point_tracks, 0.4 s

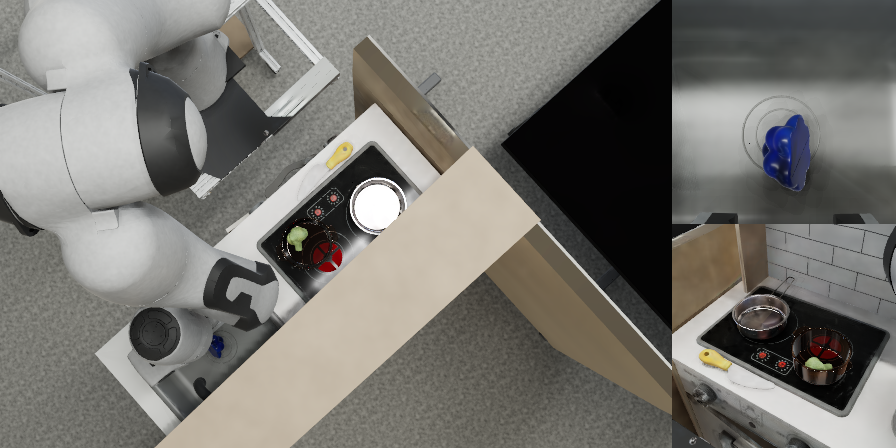R -234 190 1198, 2 16 99, -75 65 -9, 39. Camera 1217, -1 -4 -100
0: (183.5, 334.4, 1.080)
1: (213.0, 323.4, 1.201)
2: (186.5, 346.5, 1.195)

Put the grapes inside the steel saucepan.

0: (185.9, 340.5, 1.091)
1: (217.8, 330.1, 1.211)
2: (191.5, 353.5, 1.207)
